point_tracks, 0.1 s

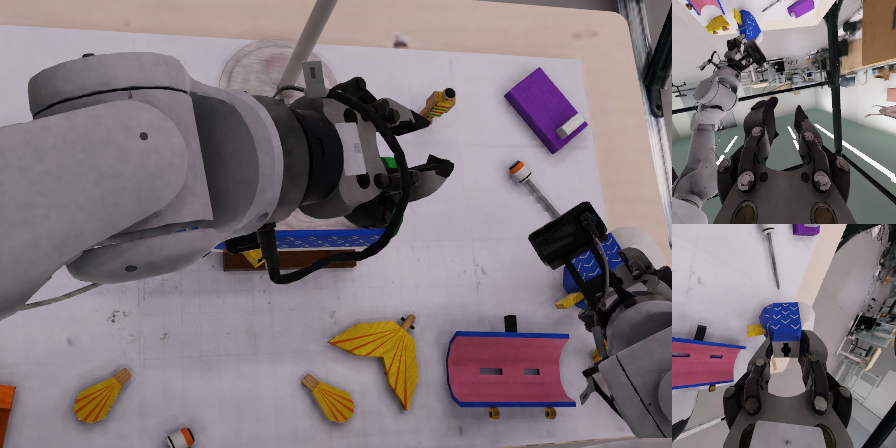R 306 60 867, 13 -26 96, 81 -53 -25, 37. L 57 -56 573, 66 -11 75, -21 -98 4, 21. Camera 852, 27 -27 -92
0: (641.7, 321.0, 0.753)
1: (591.9, 292.5, 0.875)
2: (638.7, 265.7, 0.860)
10: (301.1, 154.6, 0.483)
11: (409.4, 119.5, 0.574)
12: (421.5, 175.1, 0.572)

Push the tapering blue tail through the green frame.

0: (655.4, 316.3, 0.735)
1: (616.0, 279.2, 0.853)
2: (632.8, 269.7, 0.848)
10: (301.3, 154.5, 0.483)
11: (409.3, 118.9, 0.574)
12: (421.6, 175.6, 0.572)
